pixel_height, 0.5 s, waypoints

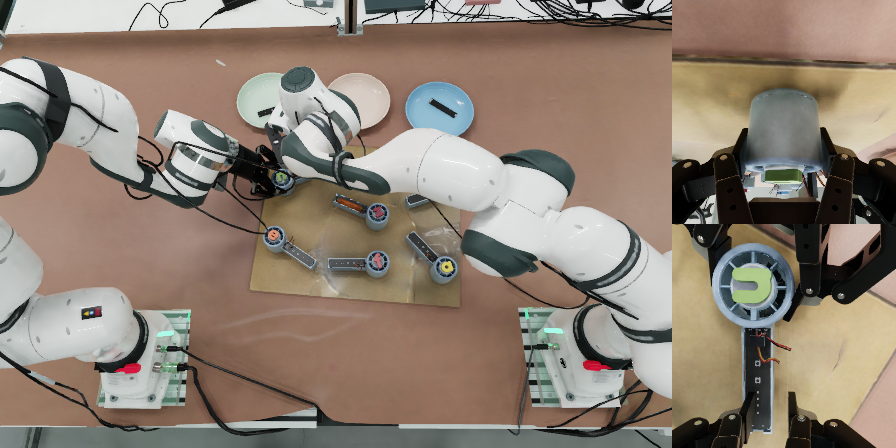R -89 987 530, -1 100 0, -36 0 93, 31. L -172 1001 483, 64 77 -3, 4 0 100, 60. Camera 1037, -3 94 34, 100 3 0

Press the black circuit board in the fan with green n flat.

R313163047500501498501 L283183028500501500460
